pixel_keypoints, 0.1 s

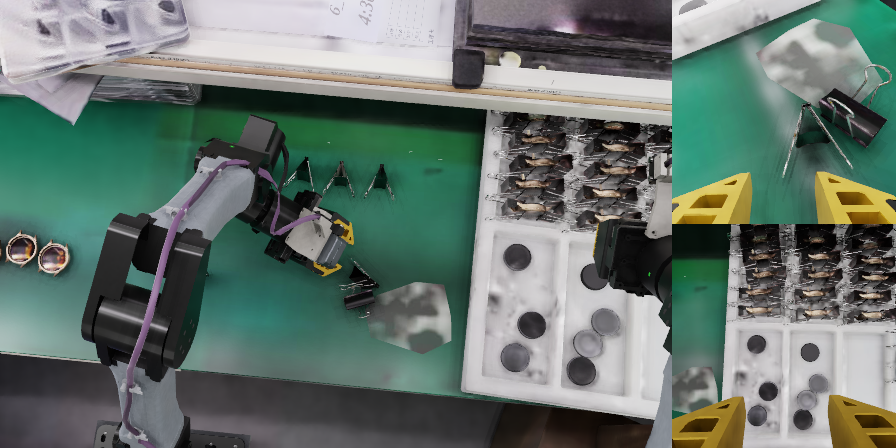R 307 15 755, 6 -25 97, 100 9 -4, 38. L 5 38 1026, 78 45 44, -47 88 -7, 28. Camera 1046, 0 -27 -96

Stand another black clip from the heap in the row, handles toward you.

R844579500768519500829526500 L453492524509583517528536520
